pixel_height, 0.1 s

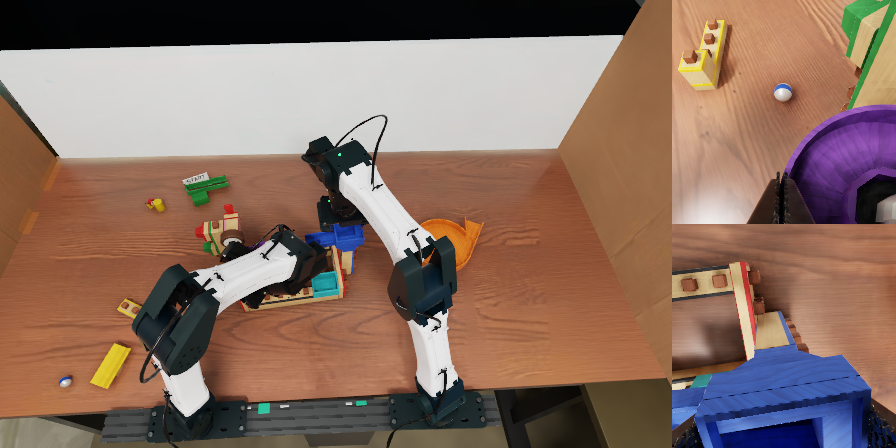R 26 763 516, 10 99 14, 99 -11 12, 65. L -221 820 402, -74 61 29, 43 10 90, 4. Camera 964, 0 83 56, 100 0 0

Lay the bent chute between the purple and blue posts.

R346227188497500499459 L236285131499498500496
